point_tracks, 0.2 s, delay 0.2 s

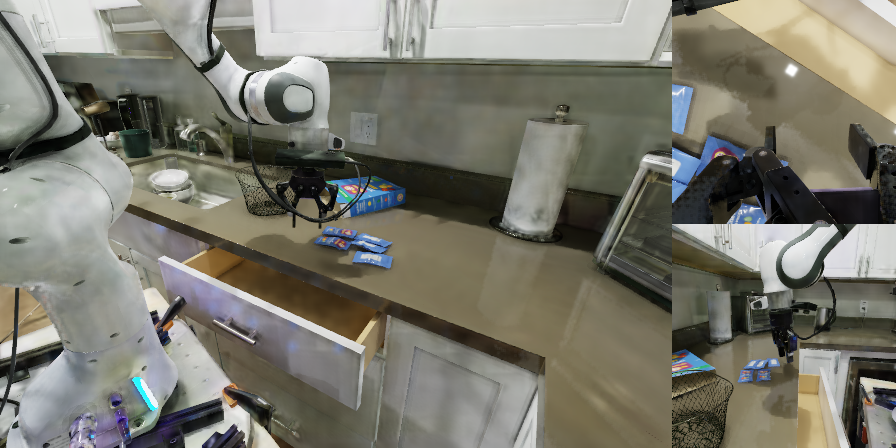R -68 -1 765, -4 95 31, -100 -2 -6, 55. Camera 430, 2 -90 -44
0: (307.7, 172.6, 0.728)
1: (323.1, 224.1, 0.767)
2: (290.9, 223.4, 0.762)

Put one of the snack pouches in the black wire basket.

0: (334.4, 171.0, 0.813)
1: (344.0, 209.8, 0.897)
2: (322.9, 220.2, 0.835)
